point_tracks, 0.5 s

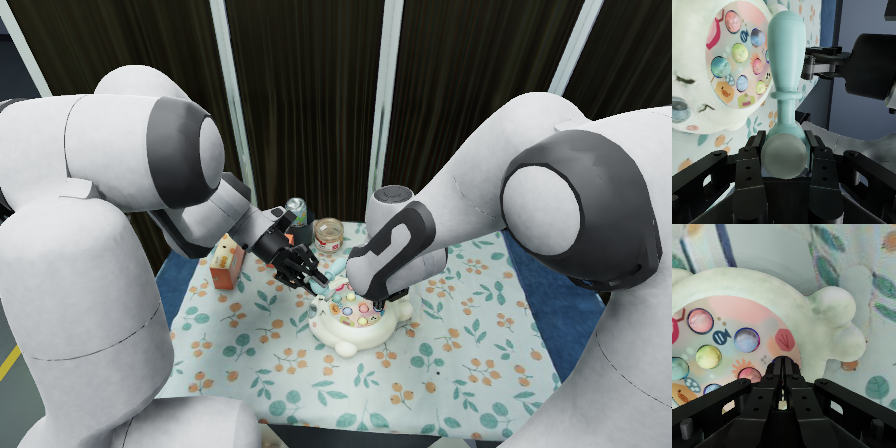R 103 185 910, 0 73 68, 96 18 -19, 2. L -43 133 843, 76 65 0, 48 -57 -67, 34. Camera 822, 1 -73 -68
0: (383.3, 269.1, 0.829)
1: (374.7, 301.0, 0.912)
2: (383.7, 303.0, 0.908)
10: (274.8, 249.0, 0.842)
11: (322.0, 278.5, 0.825)
12: (311.0, 289.7, 0.860)

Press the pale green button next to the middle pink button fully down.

0: (386.6, 254.1, 0.807)
1: (365.2, 285.1, 0.894)
2: (390.7, 293.2, 0.883)
10: (275.1, 248.9, 0.842)
11: (318.7, 282.1, 0.836)
12: (314.5, 286.3, 0.849)
